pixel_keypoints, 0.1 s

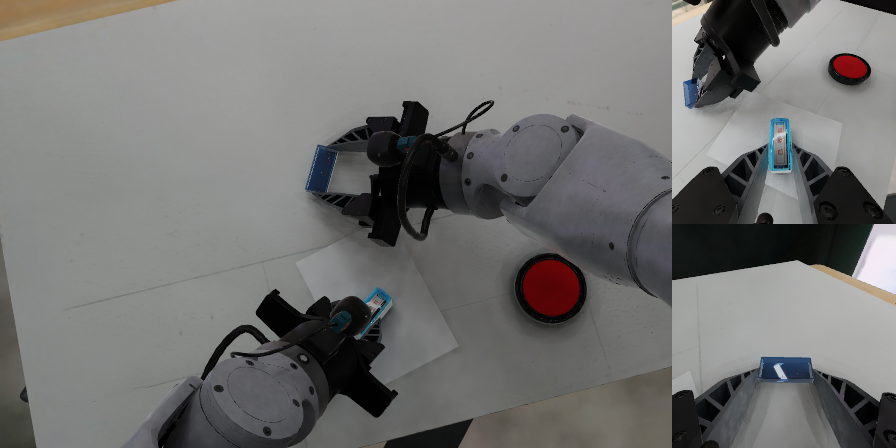R -7 -53 1044, -79 -6 61, 26 -93 25, 48. L 25 92 983, 41 -28 87, 76 63 -16, 20. Camera 1007, 0 -25 -97

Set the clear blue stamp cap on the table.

R593426500485463501501378500 L474722499537656500521636497
